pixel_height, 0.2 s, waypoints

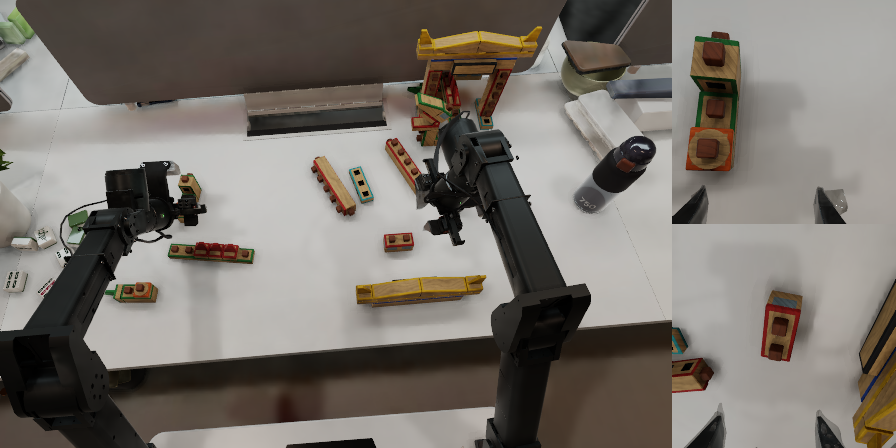R 160 755 400, -26 96 6, 22 11 -97, 45. L -337 795 449, 16 79 59, 99 -16 -5, 50. Camera 903, -2 89 46, 100 2 0

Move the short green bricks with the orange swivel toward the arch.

R425219150499499499501 L174209083489504519499
